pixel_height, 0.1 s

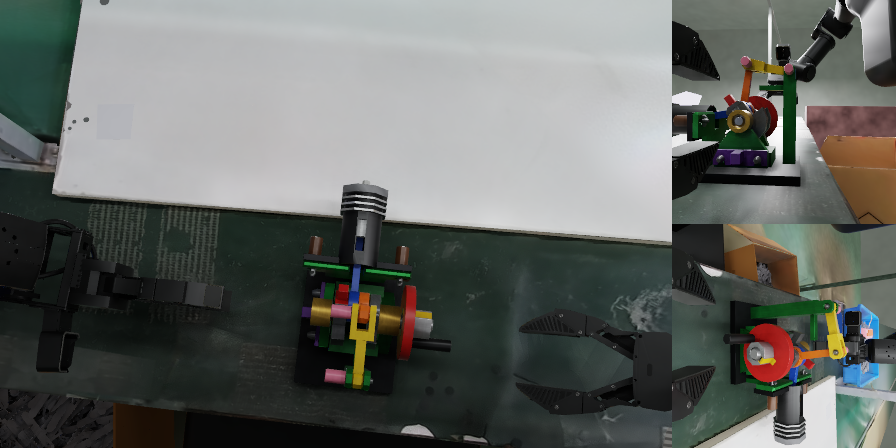R 225 801 -10, -86 50 10, 11 1 99, 59. L -141 816 60, 99 0 -11, 0 100 0, 59. Camera 893, 0 98 19, 100 0 0

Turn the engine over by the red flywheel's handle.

done
